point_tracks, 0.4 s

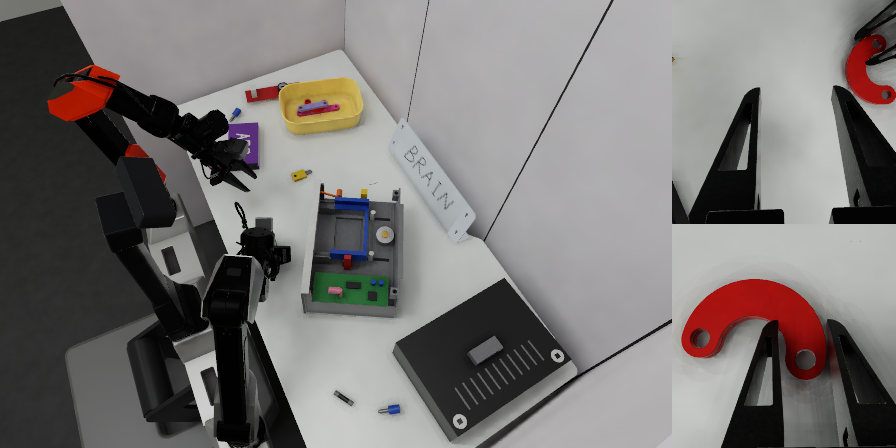R -176 54 1292, -7 -37 93, 100 -2 6, 22. L -223 -108 1241, 67 55 50, -31 82 -48, 36. Camera 1157, 0 -51 -86
0: (265.0, 265.6, 1.181)
1: (259.8, 244.9, 1.291)
2: (276.2, 244.5, 1.293)
10: (207.6, 150.8, 1.181)
11: (241.6, 189.6, 1.228)
12: (250.5, 172.0, 1.255)

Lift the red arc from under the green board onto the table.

0: (264.7, 265.8, 1.182)
1: (254.7, 245.1, 1.291)
2: (281.3, 244.7, 1.295)
10: (207.6, 150.8, 1.180)
11: (241.1, 190.6, 1.226)
12: (251.0, 171.1, 1.256)
